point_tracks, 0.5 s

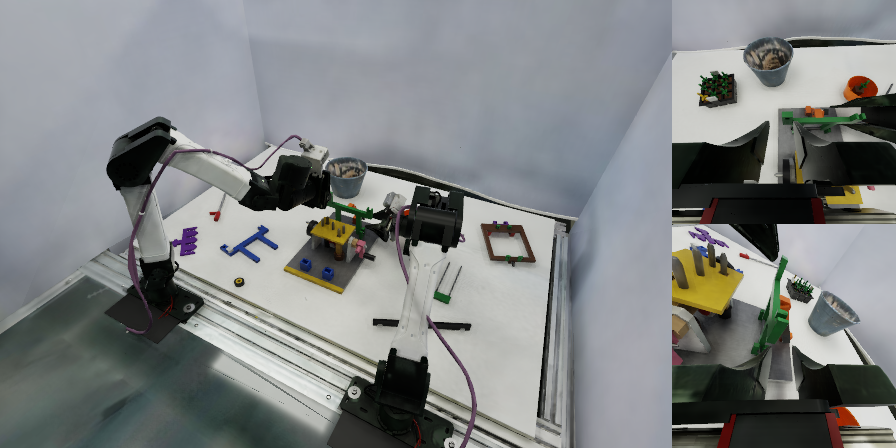R 103 -8 1011, -87 -31 39, 44 -83 33, 33. L -39 -87 972, 45 -32 83, 88 32 -36, 40. Camera 692, -1 -77 -63
0: (410.7, 234.2, 0.964)
1: (367.7, 228.7, 1.003)
2: (375.2, 213.6, 1.020)
10: (298.7, 204.8, 0.873)
11: (331.3, 195.9, 0.962)
12: (312.7, 189.9, 0.983)

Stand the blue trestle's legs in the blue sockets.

0: (428.9, 249.2, 0.882)
1: (384.8, 236.1, 0.940)
2: (396.6, 224.2, 0.963)
10: (282.5, 179.9, 0.851)
11: (315.7, 181.6, 0.950)
12: (293.8, 178.0, 0.974)
